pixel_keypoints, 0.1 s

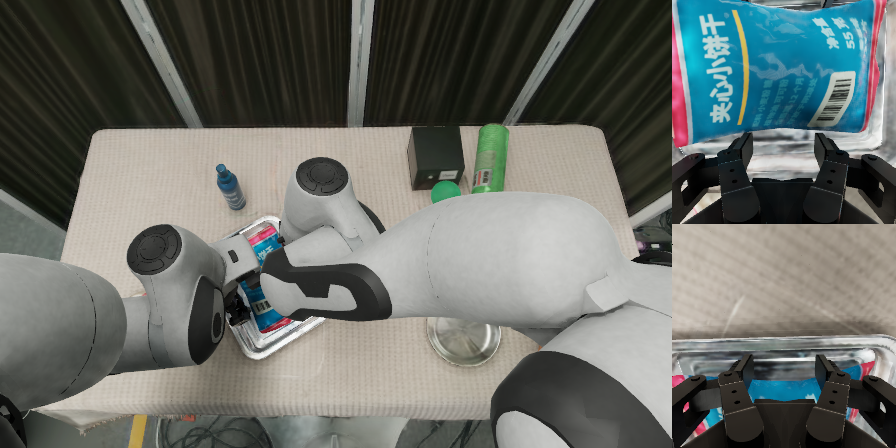R -75 83 870, -17 45 88, 48 82 -32, 55. L -188 139 850, 10 33 94, 48 81 -34, 55. Camera 871, 0 -39 -92

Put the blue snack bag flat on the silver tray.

R486497448466509462498574449 L360585414396643420376576430
